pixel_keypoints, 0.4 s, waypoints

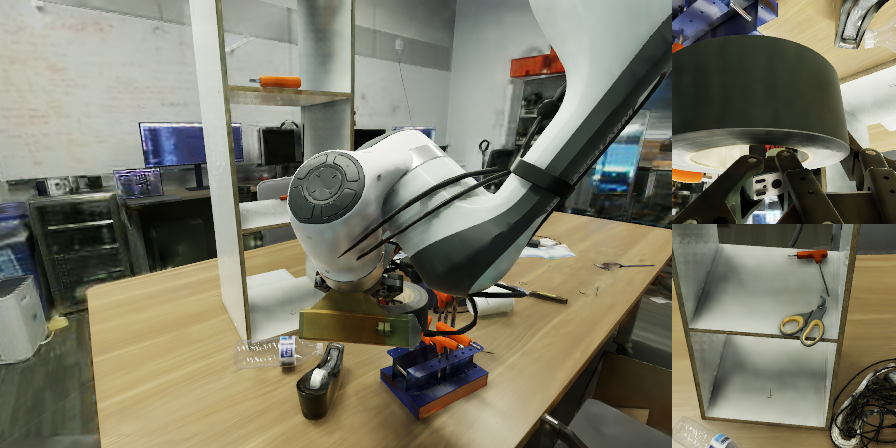R 47 127 575, 16 46 87, -98 -2 20, 35. Camera 519, -1 -96 -27

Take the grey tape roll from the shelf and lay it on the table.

R525745455550754452539748449
